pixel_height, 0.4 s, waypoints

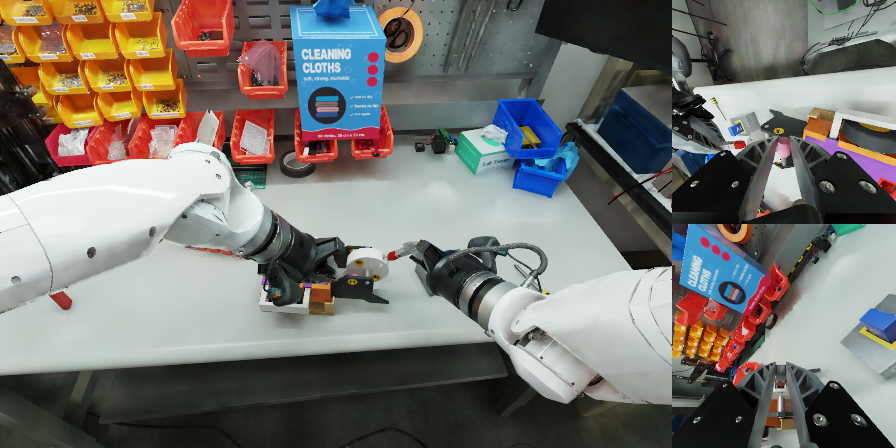R 131 512 417, -43 38 82, 60 80 -5, 11. L -11 518 370, 50 84 20, -86 50 7, 13. Camera 658, 0 73 69, 100 0 0

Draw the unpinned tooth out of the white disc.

R411252147500500500489 L330276141500500500487
